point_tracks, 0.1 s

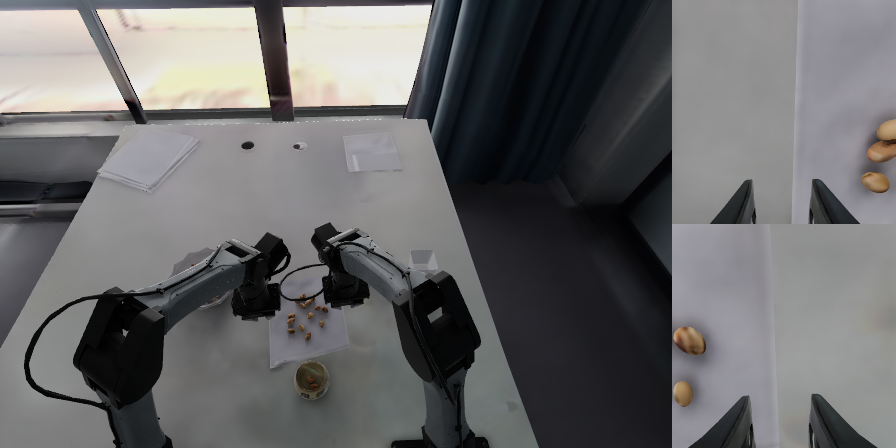R 23 196 868, 1 62 78, 99 -11 7, 28. L -177 220 853, -1 63 78, 99 -10 10, 27. Camera 857, 0 -63 -78
0: (345.6, 279.3, 0.775)
1: (335.6, 305.2, 0.867)
2: (354.9, 302.7, 0.870)
10: (254.0, 291.2, 0.760)
11: (272.3, 314.1, 0.855)
12: (252.5, 316.6, 0.850)

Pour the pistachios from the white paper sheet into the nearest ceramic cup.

0: (344.0, 282.0, 0.778)
1: (334.2, 308.1, 0.869)
2: (353.2, 305.7, 0.873)
10: (255.5, 292.0, 0.762)
11: (273.8, 315.1, 0.857)
12: (254.1, 317.5, 0.852)
